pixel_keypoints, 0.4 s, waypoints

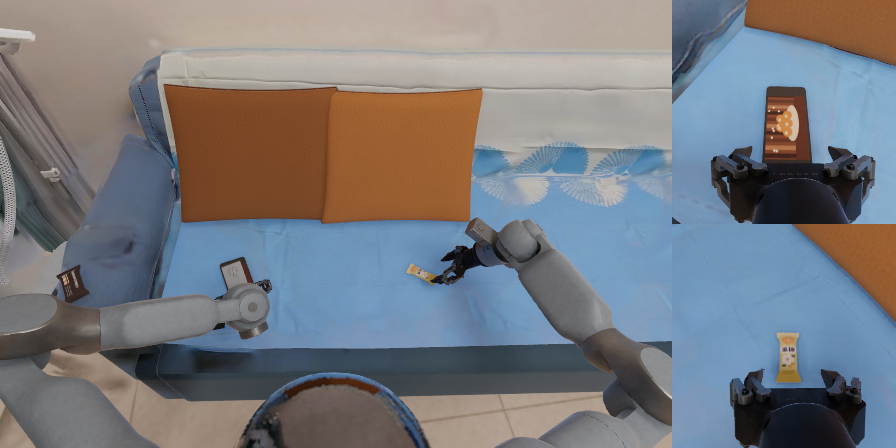R 293 135 1117, -42 34 84, 50 -68 53, 78. L -254 185 1058, -24 6 97, 91 -32 25, 101. Camera 1020, 2 -61 -79

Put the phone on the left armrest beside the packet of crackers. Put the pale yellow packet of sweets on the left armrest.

R616555533583588532594555527 L403595539425577536380602533
